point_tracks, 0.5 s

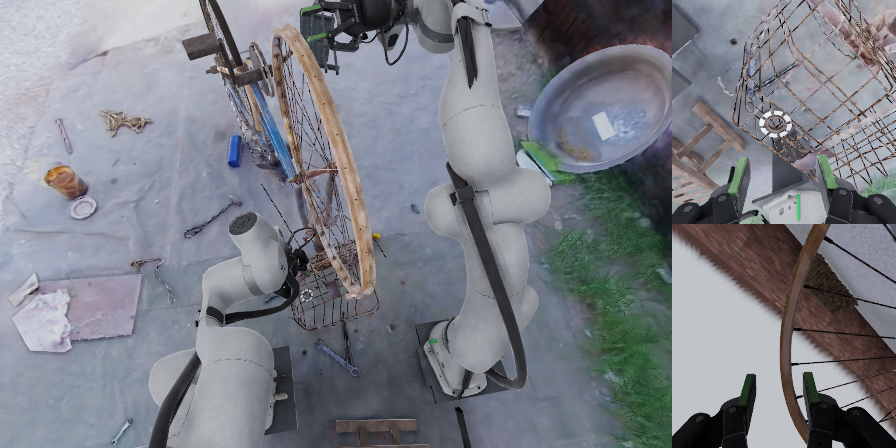R -55 -417 712, -94 31 -15, 25 92 32, 46. L -103 179 1007, 29 53 79, 40 -82 41, 62. Camera 1447, 0 -46 -89
0: (363.0, 12.9, 0.731)
1: (305.5, 7.4, 0.702)
2: (314.1, 42.1, 0.723)
10: (284.8, 266.9, 0.911)
11: (307.4, 272.2, 1.023)
12: (295.1, 297.1, 0.990)

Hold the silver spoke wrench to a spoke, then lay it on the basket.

0: (367.4, 10.8, 0.727)
1: (309.9, 5.5, 0.697)
2: (318.8, 40.6, 0.717)
10: (282.2, 266.1, 0.899)
11: (305.1, 272.4, 1.010)
12: (292.5, 297.4, 0.975)
